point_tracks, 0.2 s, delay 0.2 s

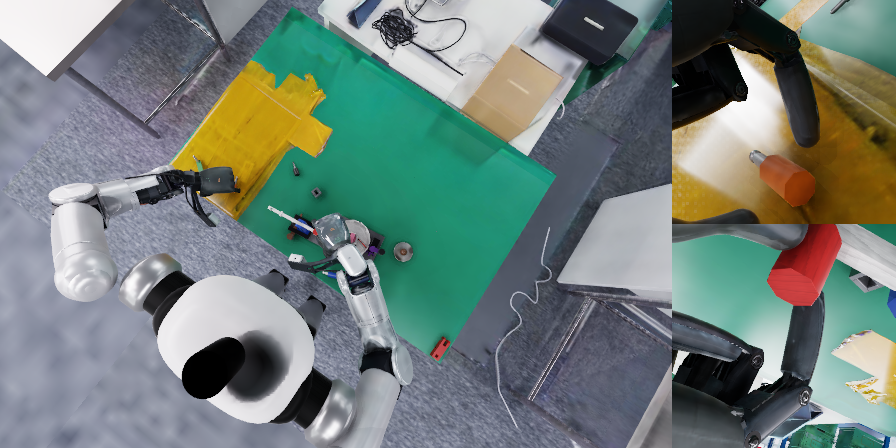R -58 24 969, -20 -13 97, -27 -95 -18, 18, tips 70 131 57, 54 126 141, 33 96 74, 11 104 76, -12 113 68. L -372 -119 1114, 12 -2 99, -98 -15 11, 36, tips 49 -125 93, 3 -138 150, -10 -96 73, -31 -98 75, -50 -97 68. Camera 1117, 1 -13 -99
0: (323.8, 238.7, 0.852)
1: (318.9, 237.7, 0.972)
2: (315.4, 225.9, 0.965)
3: (0.070, 0.131, 0.057)
4: (0.054, 0.126, 0.141)
5: (0.033, 0.096, 0.074)
6: (0.011, 0.104, 0.076)
7: (-0.012, 0.113, 0.068)
10: (213.3, 187.0, 0.995)
11: (223.0, 189.2, 1.117)
12: (238.0, 191.4, 1.111)
13: (0.049, -0.125, 0.093)
14: (0.003, -0.138, 0.150)
15: (-0.010, -0.096, 0.073)
16: (-0.031, -0.098, 0.075)
17: (-0.050, -0.097, 0.068)

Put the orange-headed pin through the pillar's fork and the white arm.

0: (323.7, 238.7, 0.852)
1: (318.5, 236.2, 0.971)
2: (315.9, 227.3, 0.966)
3: (0.070, 0.131, 0.058)
10: (215.5, 186.0, 1.005)
11: (227.5, 188.3, 1.126)
12: (237.5, 189.8, 1.122)
13: (0.046, -0.127, 0.086)
14: (0.004, -0.131, 0.147)
